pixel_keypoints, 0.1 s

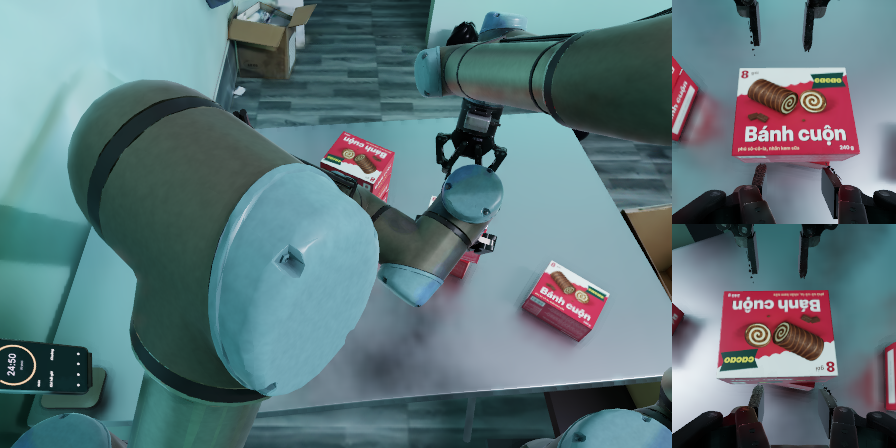R 252 -81 1001, -15 87 47, -94 -27 21, 48. L 212 36 916, 14 24 96, 94 27 -20, 48. Camera 884, 0 -61 -79

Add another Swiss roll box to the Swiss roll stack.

R645366496646458496610443496 L619507500631536500595521500
